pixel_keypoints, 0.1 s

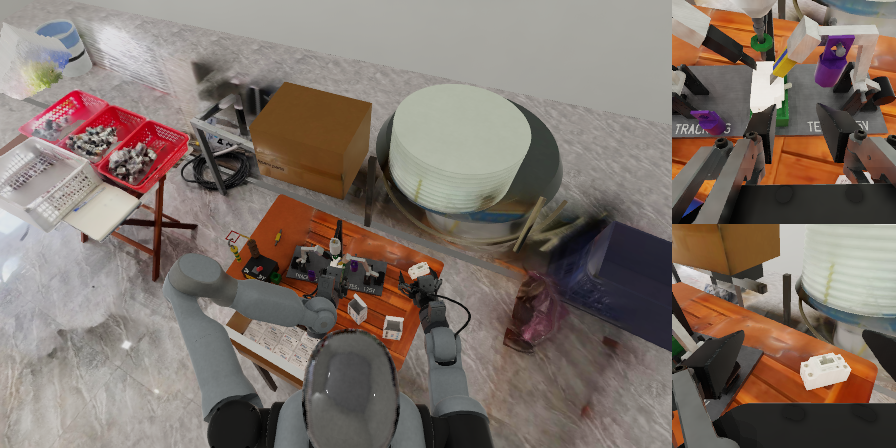R 264 152 1344, -11 -63 77, 99 -12 5, 98. L 13 180 1363, 21 -24 95, 97 17 -18, 38. Camera 1338, -2 -57 -82

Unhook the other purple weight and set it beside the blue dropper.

L497599500515581500496575501
